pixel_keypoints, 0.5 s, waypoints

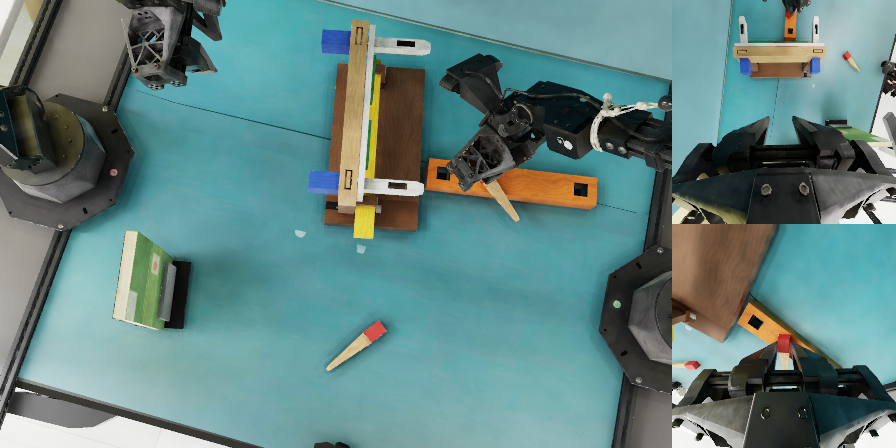R 222 -79 984, -9 30 95, 84 -50 24, 19. L -142 -202 765, 45 25 86, -9 97 -23, 37. Camera 979, 0 -23 -97

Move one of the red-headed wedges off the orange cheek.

R688392430653446441665438436 L307158500375278499382205501
